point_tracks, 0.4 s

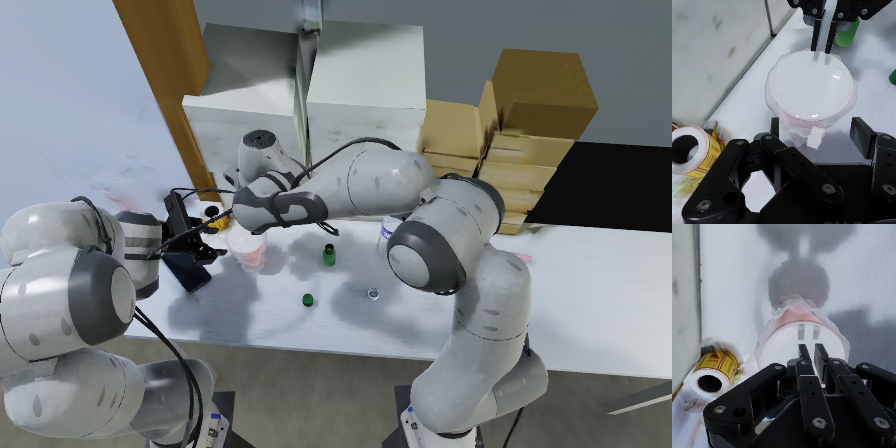R -221 15 1129, -18 56 81, 13 83 -55, 11. L -316 48 1123, 63 8 77, 44 79 -43, 69. Camera 1126, 2 -55 -83
0: (256.3, 203.0, 1.032)
1: (255.1, 224.8, 1.137)
2: (255.4, 234.2, 1.121)
10: (179.0, 239.5, 1.031)
11: (225.0, 255.1, 1.104)
12: (214.6, 228.7, 1.143)

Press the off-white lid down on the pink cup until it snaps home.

0: (239.9, 204.1, 1.031)
1: (246.2, 227.3, 1.136)
2: (246.3, 233.4, 1.125)
10: (182.9, 256.1, 1.040)
11: (233.3, 259.0, 1.105)
12: (216.8, 233.9, 1.143)
